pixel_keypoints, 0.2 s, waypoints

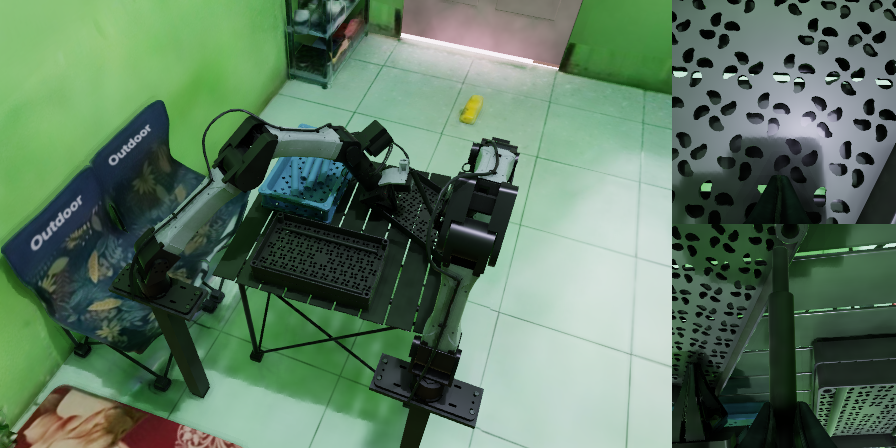R 231 0 1208, -40 46 79, -40 69 -60, 11. L 144 -44 1384, 59 64 50, -26 73 -63, 0. Camera 1034, 0 -66 -75

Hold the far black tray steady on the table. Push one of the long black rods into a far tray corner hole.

R636460500605496498603505503 L529429503553481503555474503
